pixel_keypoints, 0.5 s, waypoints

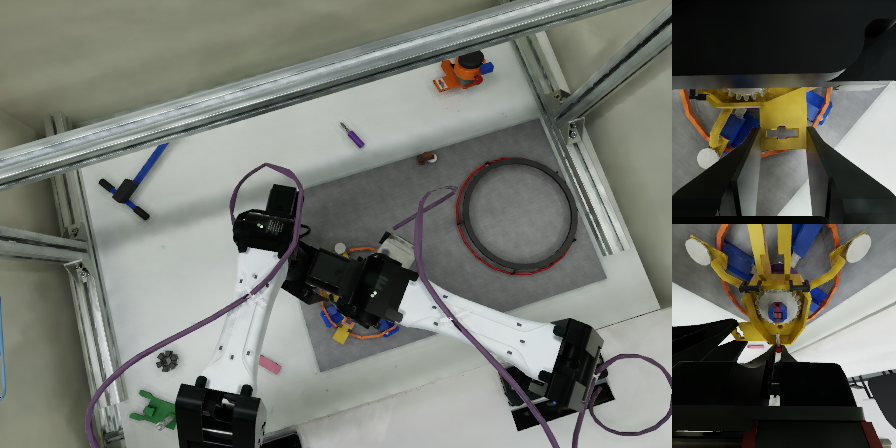R 33 158 821, -1 20 98, 86 51 -9, 9. L -18 115 845, 28 35 89, -53 84 -16, 37. Camera 956, 0 -19 -98

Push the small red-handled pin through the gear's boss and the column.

R523627507515624506523632507 L468568500487600503494586496
